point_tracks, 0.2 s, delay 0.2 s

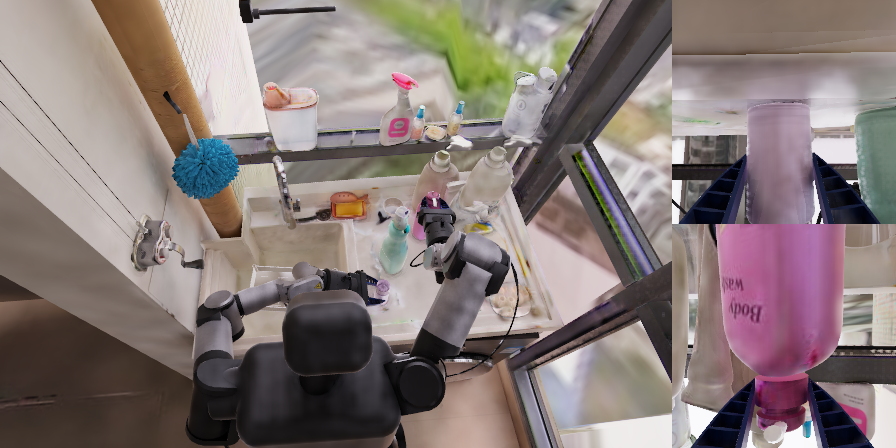R 331 -86 1323, 6 -64 76, -100 -4 4, 41. L 151 229 1289, 85 23 47, -7 -84 54, 50. Camera 1265, -1 -52 -85
0: (437.5, 221.3, 1.231)
1: (441.4, 199.4, 1.322)
2: (423.6, 198.7, 1.324)
10: (351.3, 287.3, 1.233)
11: (379.9, 283.1, 1.308)
12: (382.7, 302.6, 1.270)

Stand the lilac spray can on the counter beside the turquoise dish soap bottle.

0: (438.3, 222.2, 1.228)
1: (438.4, 200.4, 1.320)
2: (427.2, 200.0, 1.322)
10: (351.3, 287.3, 1.233)
11: (380.3, 286.1, 1.302)
12: (382.3, 299.5, 1.276)
